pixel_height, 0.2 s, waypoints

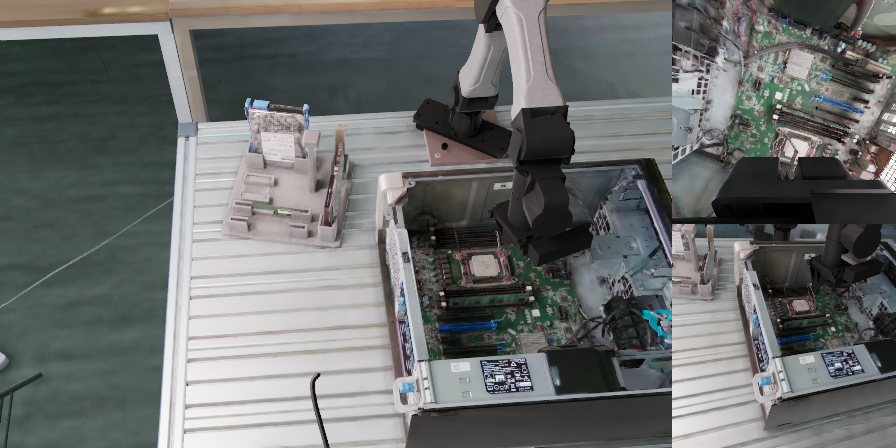R 281 1018 721, 6 99 -15, -93 -1 -38, 0. Camera 1119, 0 80 59, 100 0 0

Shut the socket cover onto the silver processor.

R493244098498496498500
